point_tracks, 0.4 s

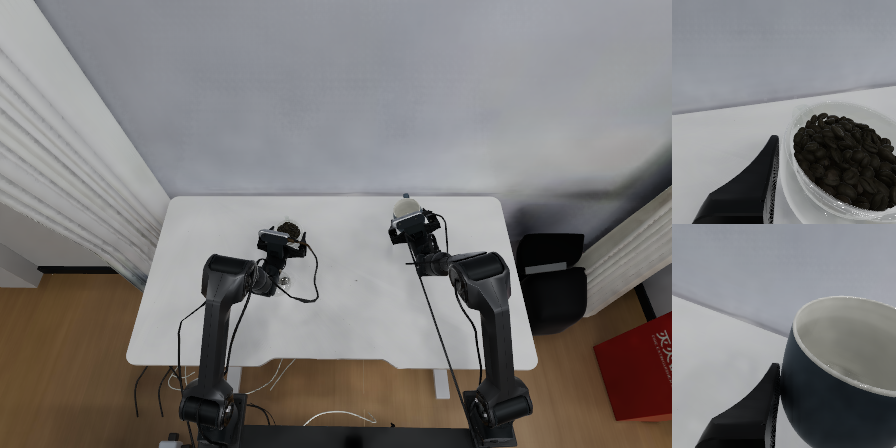R 221 -18 1186, -10 -58 81, 93 -36 -13, 93. L -149 29 1225, 23 -64 74, 97 18 -15, 97. Camera 1178, -2 -51 -86
0: (419.9, 242.4, 1.089)
1: (391.4, 224.7, 1.194)
2: (426.8, 211.4, 1.179)
10: (275.4, 260.5, 1.137)
11: (306.4, 236.8, 1.217)
12: (270.8, 230.0, 1.234)

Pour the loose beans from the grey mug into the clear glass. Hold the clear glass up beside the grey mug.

0: (420.7, 250.2, 1.107)
1: (407.4, 223.8, 1.206)
2: (431.2, 223.9, 1.194)
10: (274.5, 264.2, 1.164)
11: (297.8, 239.0, 1.248)
12: (274.7, 235.3, 1.258)
